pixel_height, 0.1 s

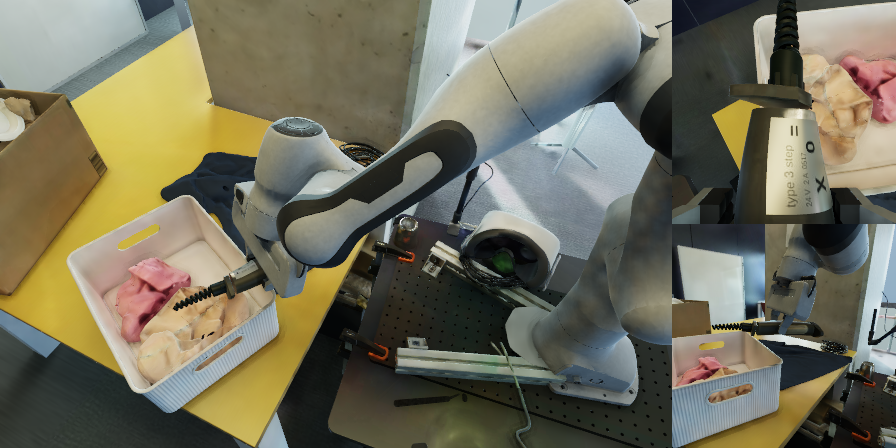R -133 592 397, -29 94 -19, -54 0 84, 52. Camera 841, 0 76 65, 100 0 0

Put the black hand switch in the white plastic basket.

R212273228499540500490
